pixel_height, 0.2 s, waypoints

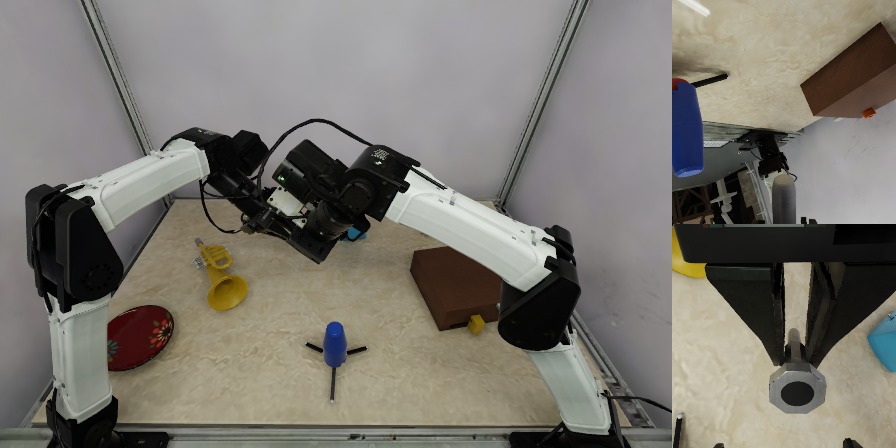R -48 402 442, -33 79 52, 49 -33 81, 50. L -86 438 488, 70 69 -18, 52 -33 79, 12. Camera 659, 0 64 77, 100 0 0

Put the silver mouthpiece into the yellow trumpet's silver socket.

R307229278504501508499 L293236221500500500488
